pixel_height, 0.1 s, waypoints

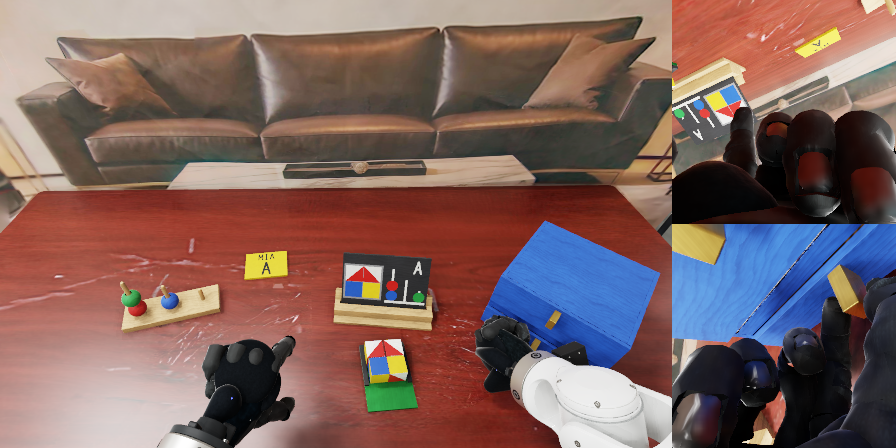R 332 590 312, 79 56 26, 44 -21 -87, 10, tips -46 -145 166, -21 -159 155, -30 -151 102, -14 -149 95, -3 -130 70. L -86 518 240, 35 84 41, -4 -42 91, 57, tips -44 122 204, -24 184 197, -1 133 118, 2 131 100, 14 126 83. Camera 616, 0 68 73, 100 0 0

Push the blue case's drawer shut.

R530353027501501501519t499501500i499499501r500500500 L276375099500500500503t501501500i501499500m500500500l500500500
